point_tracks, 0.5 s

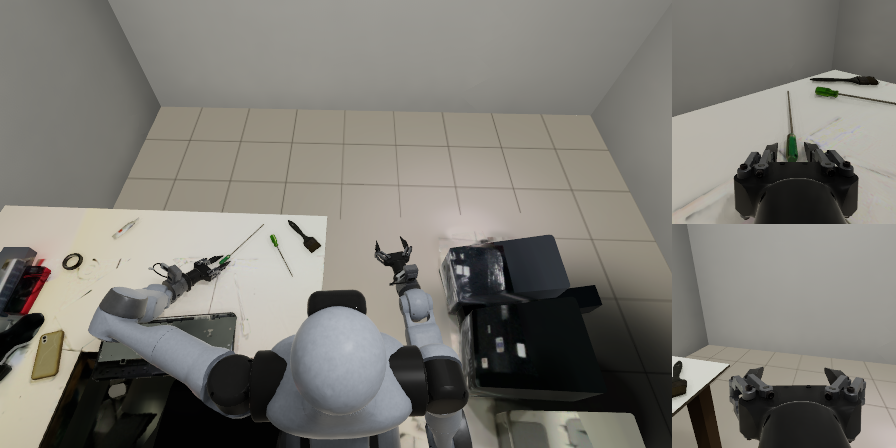R 193 56 1333, -17 -67 73, 98 -15 9, 90. L -437 140 1422, 56 -36 74, 78 52 -34, 40. Camera 1266, -1 -55 -83
0: (398.0, 263.5, 1.246)
1: (373.8, 241.5, 1.328)
2: (402.8, 236.8, 1.338)
10: (198.9, 273.8, 1.333)
11: (229.9, 263.9, 1.412)
12: (219.6, 255.5, 1.432)

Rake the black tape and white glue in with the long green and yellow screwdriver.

10: (199.5, 274.1, 1.334)
11: (227.0, 261.3, 1.420)
12: (223.6, 258.5, 1.426)
